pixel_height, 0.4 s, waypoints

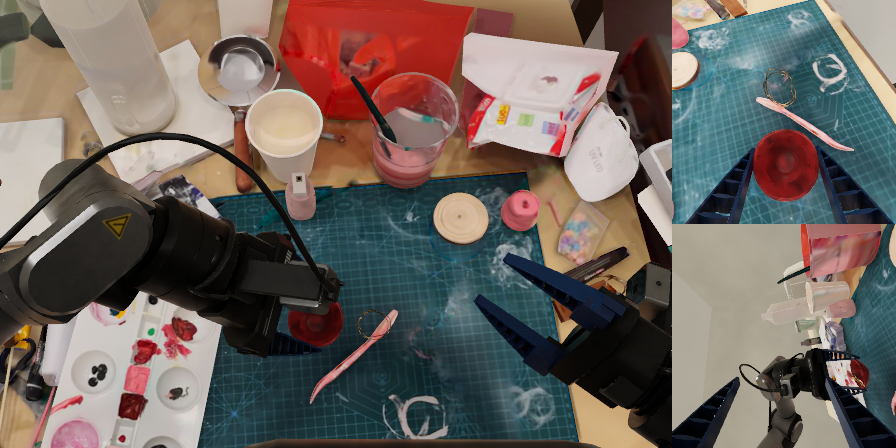R 151 626 174, -80 0 60, -12 98 -16, 84. L -21 755 174, 68 72 -14, -21 0 -98, 58. Camera 806, 0 94 35, 100 0 0

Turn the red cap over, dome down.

R446298185481501548501 L340276158500476459459
